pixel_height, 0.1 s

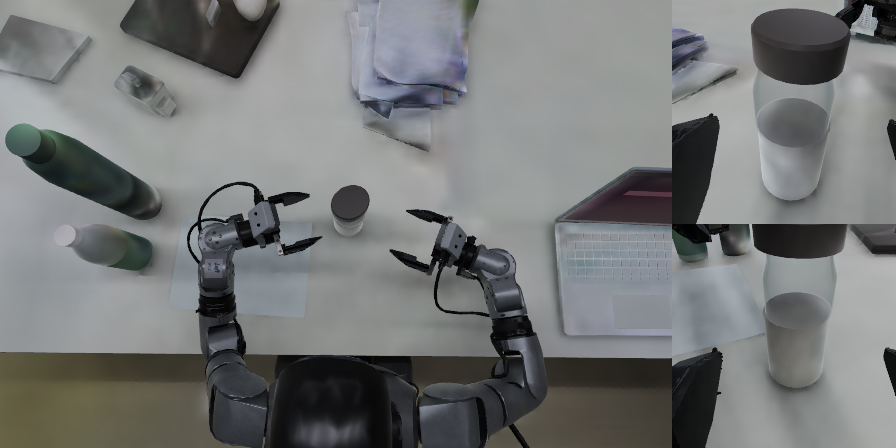R 123 719 136, -90 18 40, 40 2 91, 79. L -55 699 162, 94 16 29, 30 -1 -95, 79. Camera 850, -1 98 21, 100 1 0

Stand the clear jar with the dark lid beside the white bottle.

R404232131500500500501 L330213136500500502501
